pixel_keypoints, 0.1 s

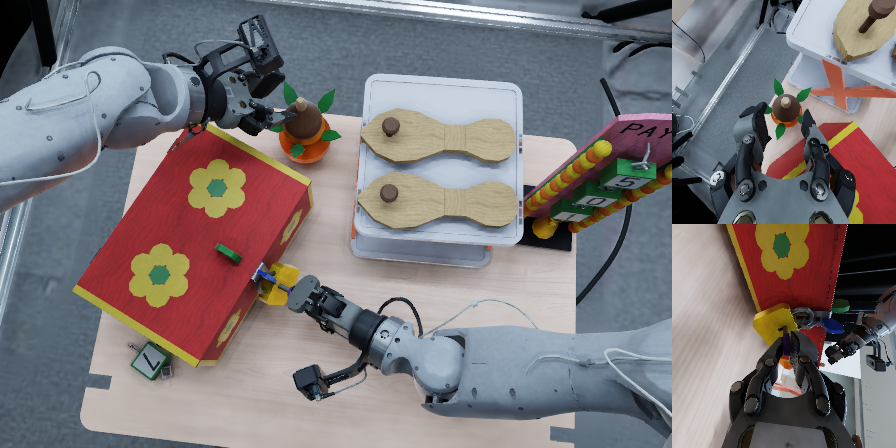R -60 105 839, -83 -38 41, -20 -49 -85, 9. L -81 -181 814, 70 -15 69, 40 89 -22, 43. Camera 943, 0 -24 -97

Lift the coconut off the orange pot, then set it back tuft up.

R529654507465604499462596508 L376317500455347500437290501
